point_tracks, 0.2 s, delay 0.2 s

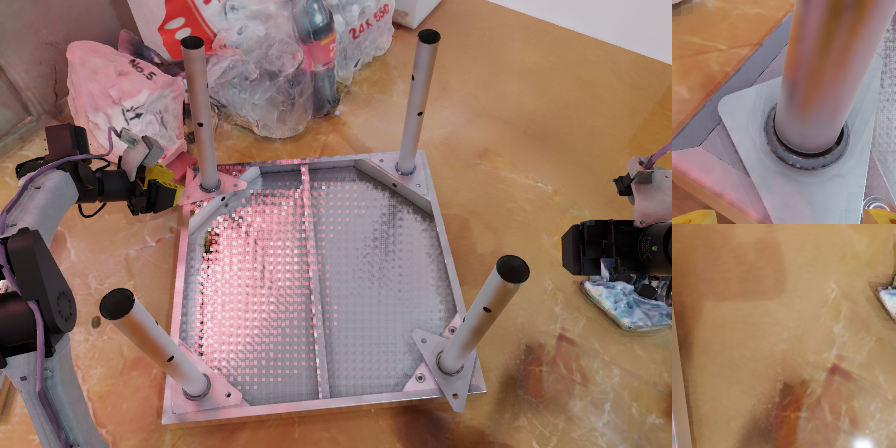R 354 37 602, 0 10 99, 100 1 0, 94. L -312 -78 900, 73 -10 67, 58 61 -54, 46. Camera 831, 0 -54 -84
0: (681.9, 248.2, 0.482)
1: (568.5, 252.5, 0.602)
2: (657.4, 253.6, 0.602)
10: (106.3, 186.2, 0.819)
11: (179.9, 193.1, 0.882)
12: (166.3, 173.6, 0.918)

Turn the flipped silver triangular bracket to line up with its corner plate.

0: (681.9, 248.2, 0.482)
1: (568.2, 252.5, 0.602)
2: (657.6, 253.6, 0.602)
10: (122.0, 187.0, 0.833)
11: (193.5, 193.8, 0.895)
12: (179.2, 174.3, 0.932)
